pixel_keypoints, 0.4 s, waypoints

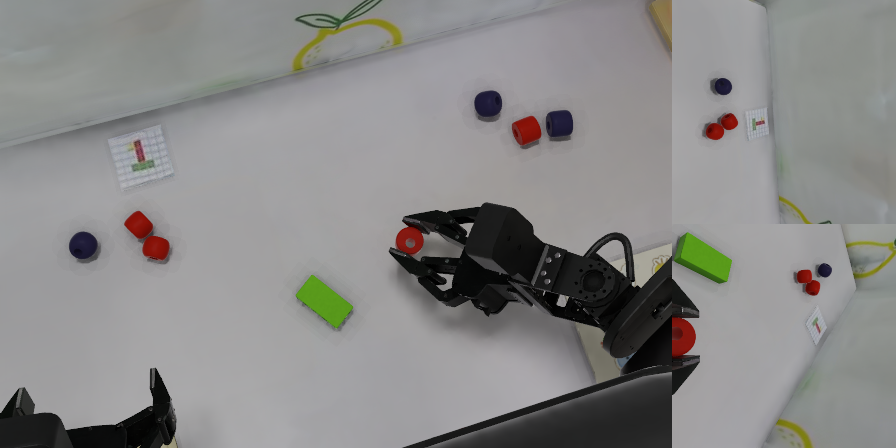R 78 18 865, -75 -22 63, 41 -90 17, 28. L -215 133 743, -11 -66 74, 99 -14 3, 107. Camera 928, 0 -19 -98

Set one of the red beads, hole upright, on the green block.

R597628512496616509501590504
